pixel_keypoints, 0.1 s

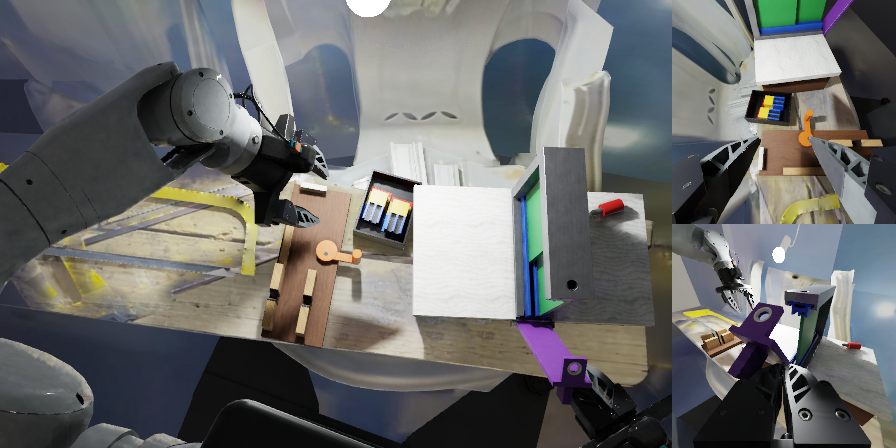R 286 179 815, -43 -70 56, 89 -44 13, 0. L -26 -38 917, 56 34 75, -19 94 -28, 60. Camera 992, 0 -29 -96

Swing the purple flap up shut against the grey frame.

R797813498727684497740674497 L424404500475497501487420499
